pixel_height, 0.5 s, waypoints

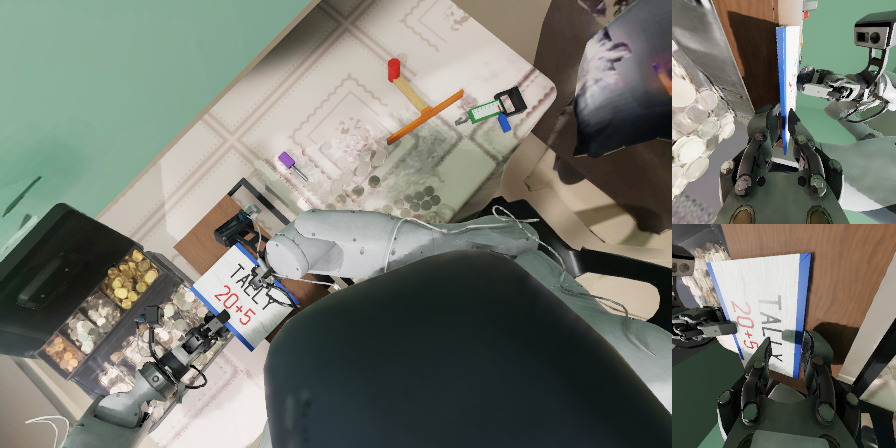R -149 949 43, -42 89 -18, 63 42 65, 40. L -226 960 -37, 66 25 70, 17 -97 18, 7. Camera 1054, 0 99 16, 100 0 0

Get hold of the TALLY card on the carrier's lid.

R266275110500500500499 L223318100500500500493
